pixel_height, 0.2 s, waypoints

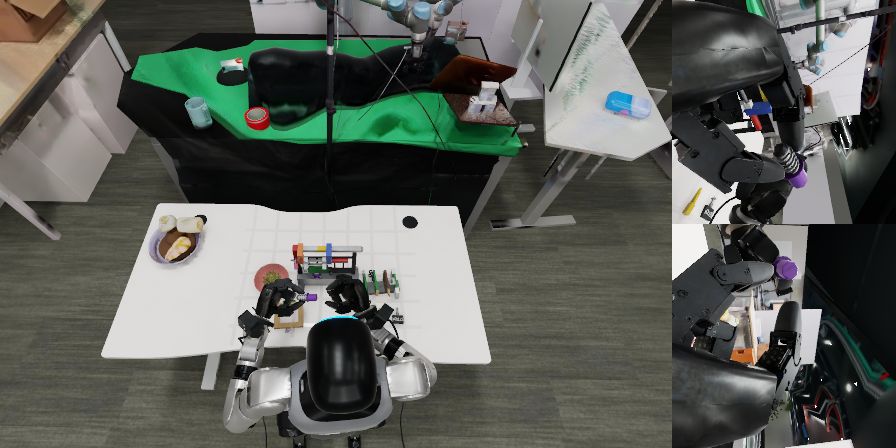R -25 875 379, -84 -45 -30, -3 -51 86, 27, tips -9 70 128, 0 106 126, -44 50 62. L -94 867 370, 98 -18 -8, 3 53 -85, 16, tips -14 -76 124, -13 -102 124, -52 -47 58. Camera 1138, -1 82 57, 100 1 0

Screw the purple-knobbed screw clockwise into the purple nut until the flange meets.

R327296266500500500507t500501500i500500500 L302298270500500500484t500500500
